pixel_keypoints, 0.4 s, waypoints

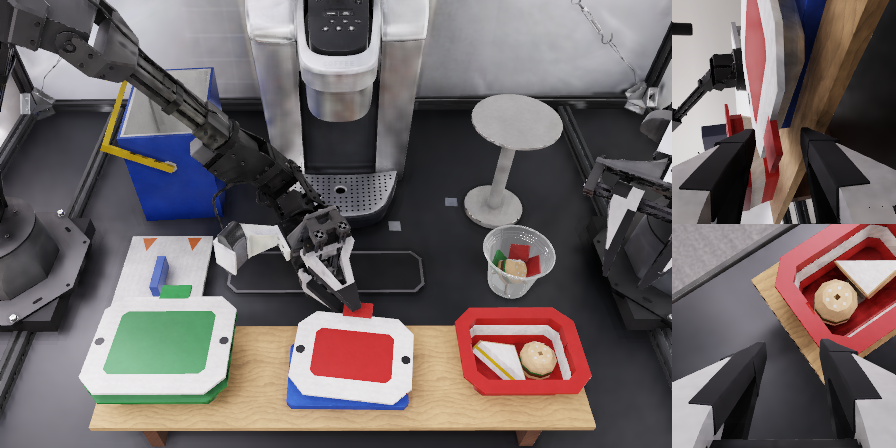R 293 48 574, -39 91 11, -83 -40 39, 29. L 21 95 672, 45 78 -43, -10 53 84, 25. Camera 668, -1 -68 -74

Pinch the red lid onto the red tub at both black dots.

R843407499817589497763555501 L477500498519627495523606501
